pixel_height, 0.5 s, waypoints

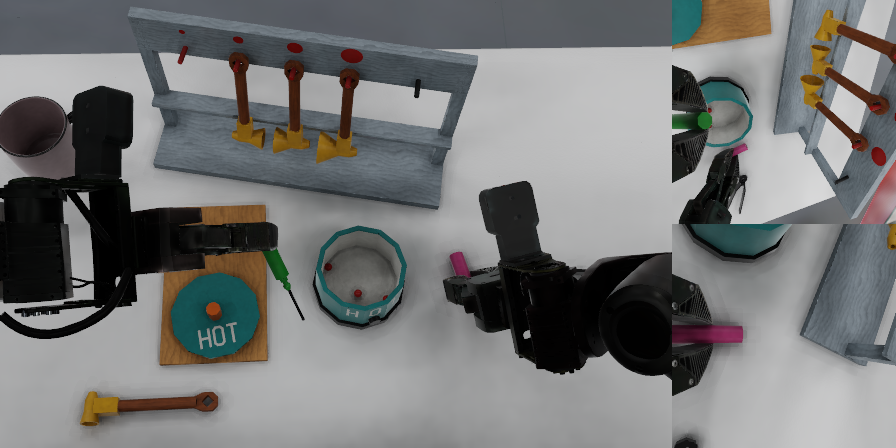R 194 851 307, -12 88 46, 97 0 26, 17. L -52 677 286, 61 72 34, 79 -60 -16, 15. Camera 865, 3 91 41, 100 -3 0

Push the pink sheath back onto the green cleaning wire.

R468279025500500500483 L236260134475488489485
